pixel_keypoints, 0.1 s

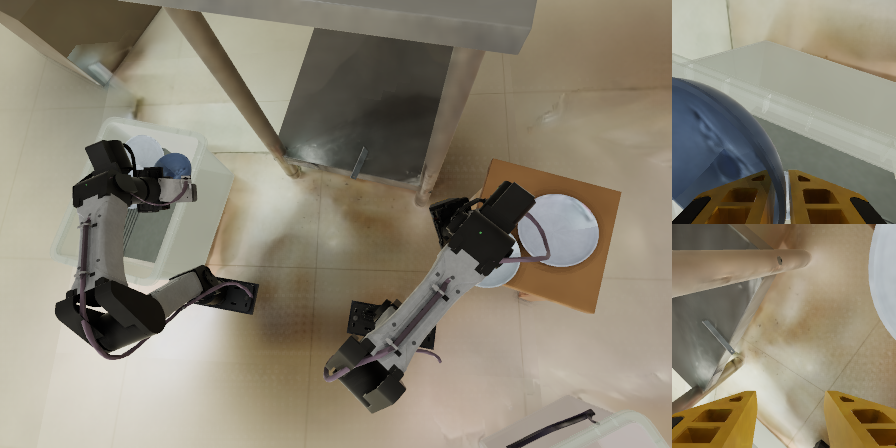R 219 -8 730, -1 -20 98, 35 92 20, 33. L -416 -86 896, 7 -11 99, 3 99 11, 5. Camera 1126, -14 -23 -96

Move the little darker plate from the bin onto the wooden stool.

R610500507582468508595505507 L320454502348461501348450503
